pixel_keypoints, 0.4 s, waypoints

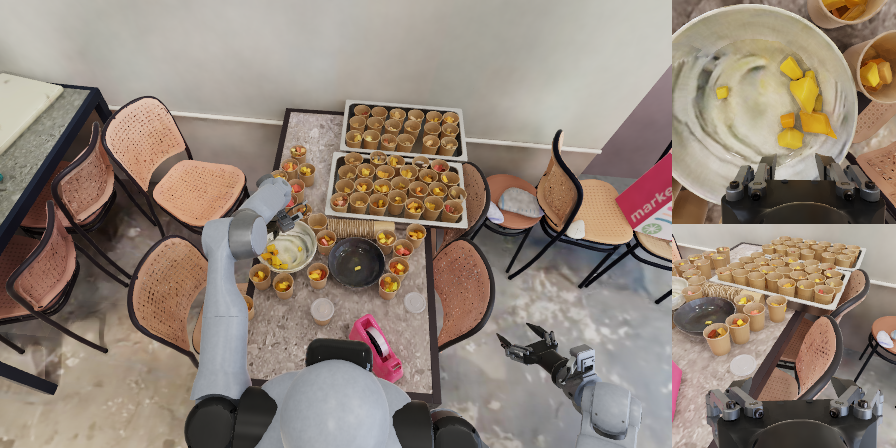R 464 277 1075, -25 -30 92, 95 -25 18, 90. L -237 58 1439, -20 50 84, -79 43 -44, 44. Camera 1298, 2 -56 -83

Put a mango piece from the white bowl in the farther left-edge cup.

L440508509424534508444525511
